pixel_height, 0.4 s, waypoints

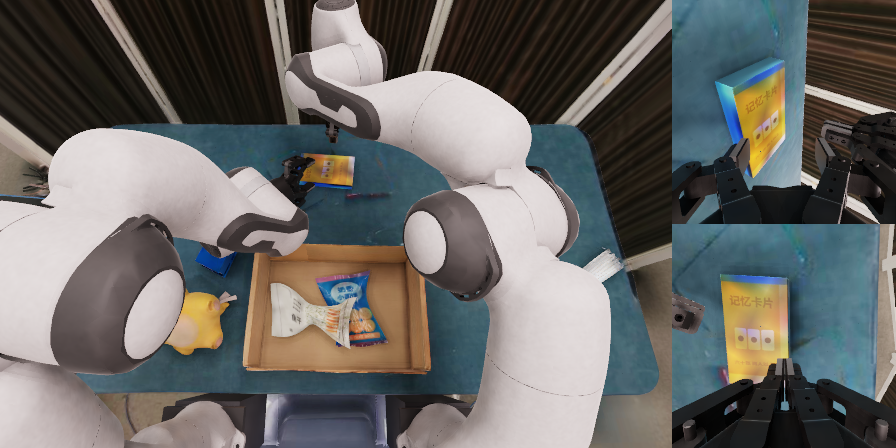R -6 773 533, -1 99 -15, 10 15 98, 1. L -66 796 437, 52 48 71, 5 -84 53, 59. Camera 874, 0 93 36, 100 0 0

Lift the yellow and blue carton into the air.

R334141081500500500499 L309174079500501500499
